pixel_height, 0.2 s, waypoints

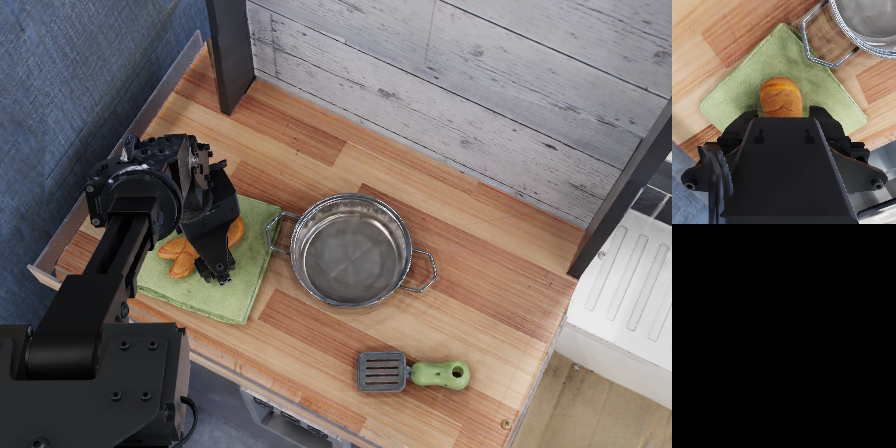R -113 747 281, 0 100 0, 50 0 -87, 40. Camera 769, 0 93 37, 100 0 0

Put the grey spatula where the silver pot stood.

R200241026500500500501
